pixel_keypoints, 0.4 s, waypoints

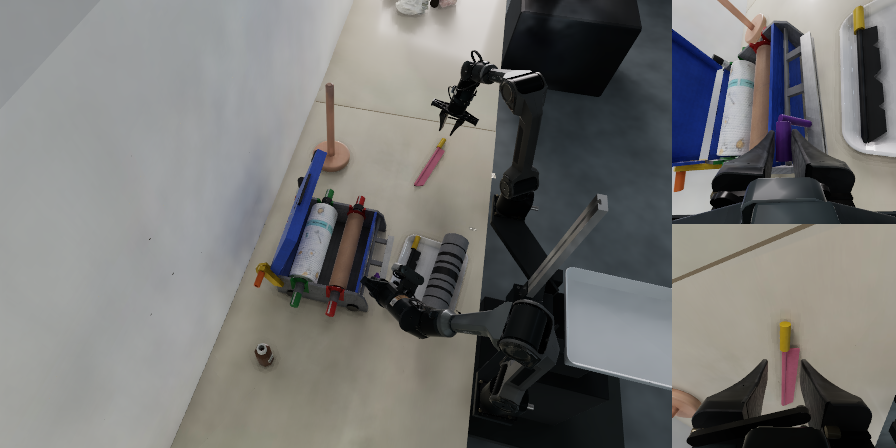R 381 -325 1581, -19 66 73, 85 49 -21, 33. L 106 156 1219, -34 -28 90, 75 50 44, 16. Camera 1234, 0 -54 -84

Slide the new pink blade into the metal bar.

R627306500605347500622358498 L560617500544591499536584501
